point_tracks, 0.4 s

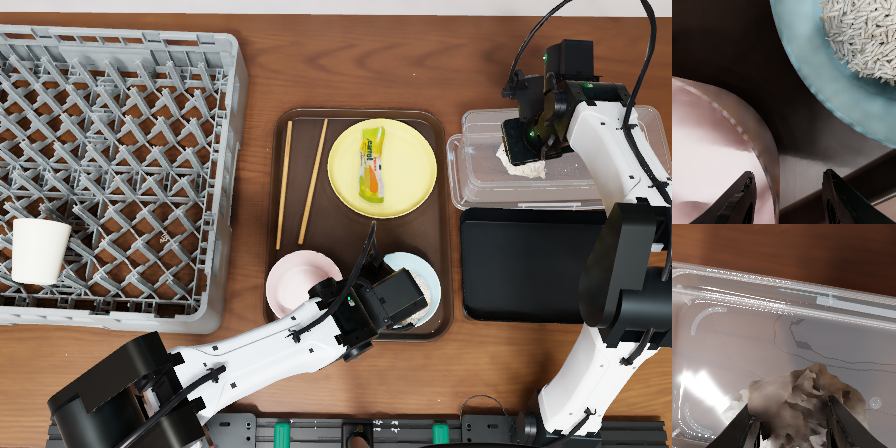R 296 -123 915, -5 8 100, 98 -19 7, 28. L 7 133 850, -4 4 100, 75 66 0, 31. Camera 896, 0 -33 -94
0: (549.3, 130.9, 0.796)
1: (503.3, 151.3, 0.913)
2: (531.9, 146.0, 0.917)
10: (344.5, 322.8, 0.730)
11: (353.0, 322.8, 0.850)
12: (327.8, 300.5, 0.850)

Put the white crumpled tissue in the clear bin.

0: (546.3, 133.7, 0.807)
1: (495.1, 156.4, 0.923)
2: (535.7, 148.9, 0.928)
10: (340.1, 322.3, 0.735)
11: (347.0, 322.1, 0.855)
12: (324.7, 302.2, 0.855)
